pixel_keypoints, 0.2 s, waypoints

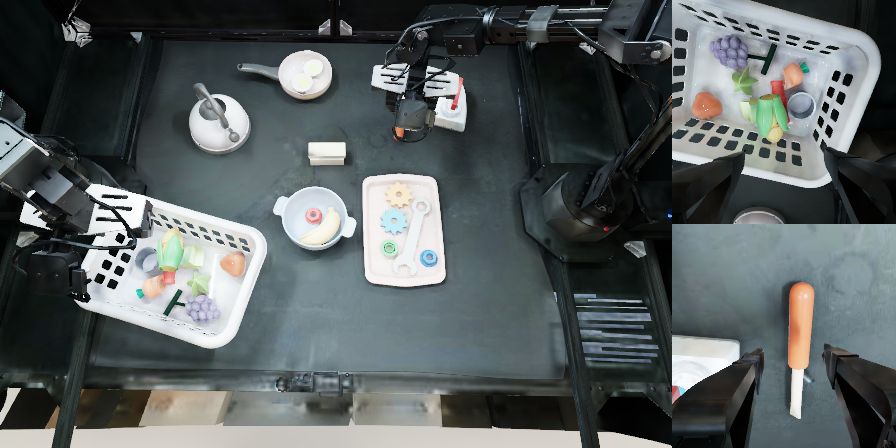R 143 -221 851, 1 36 93, -99 -15 7, 38. L -313 11 632, 0 35 94, -100 -4 1, 62. Camera 784, 0 -35 -94

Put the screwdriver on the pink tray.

R579266502582332502556325501 L245462500260509500319512500
